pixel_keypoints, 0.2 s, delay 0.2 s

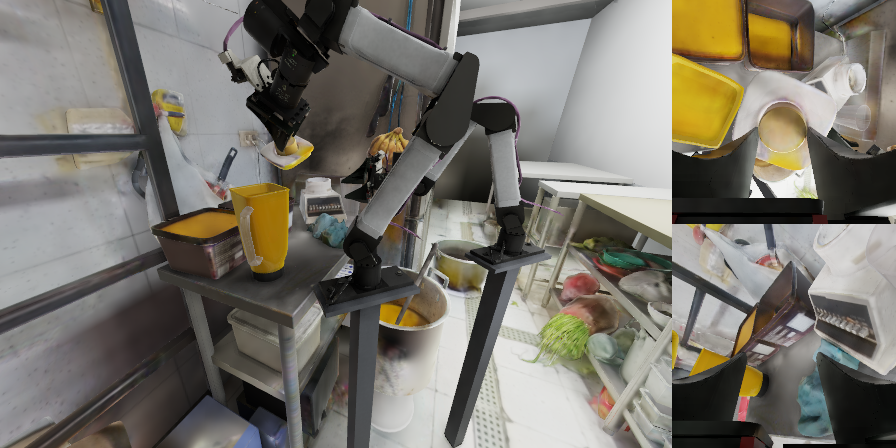R 38 -124 818, -96 -11 27, 17 53 83, 76. L -120 -198 553, -50 38 78, 33 -75 57, 51. Camera 929, 0 -93 -36

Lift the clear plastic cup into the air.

R560466565523463584533467592 L459316444438397379430399399
